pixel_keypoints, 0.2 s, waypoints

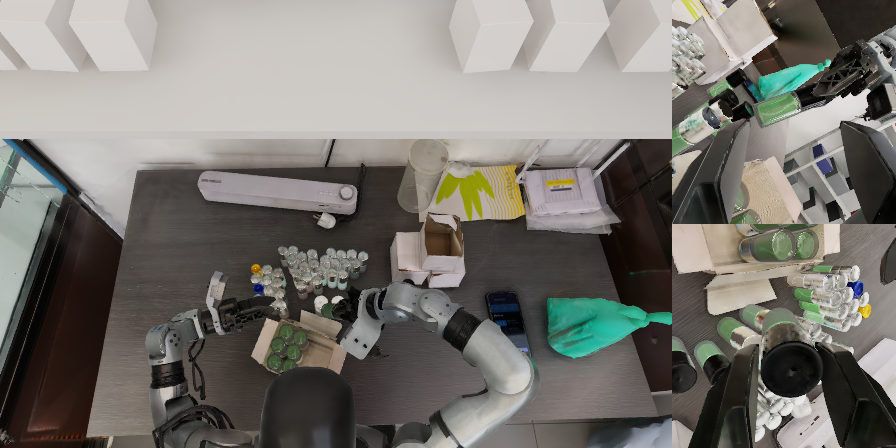R 15 172 847, -54 28 80, -75 -58 -30, 30. L -131 161 864, 97 -25 4, 8 16 -98, 52. Camera 1038, 1 -42 -91

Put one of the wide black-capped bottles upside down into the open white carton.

R555636500511639488505631495 L382638507438627492443608500
